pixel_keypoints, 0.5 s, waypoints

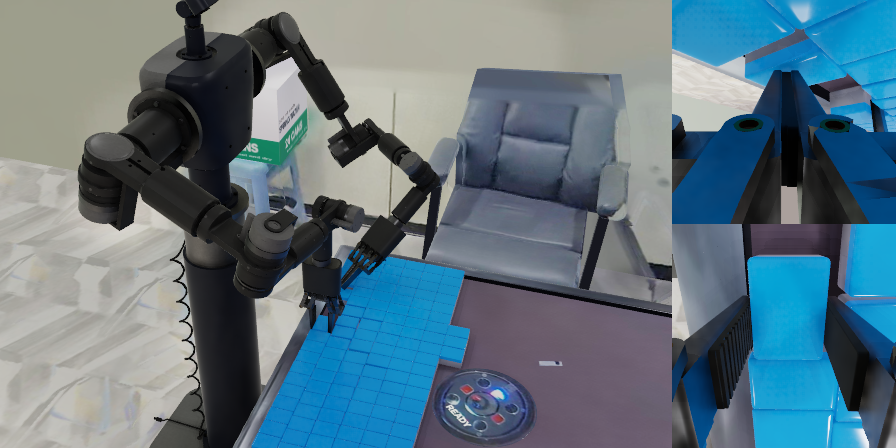R -33 243 1889, -1 83 56, 95 18 -25, 36. L 22 149 1993, -64 77 -3, 58 46 -68, 0. Camera 1293, 0 -83 -56

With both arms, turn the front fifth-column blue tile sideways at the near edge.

R486593500472646501500655499 L537539493509597493504591493
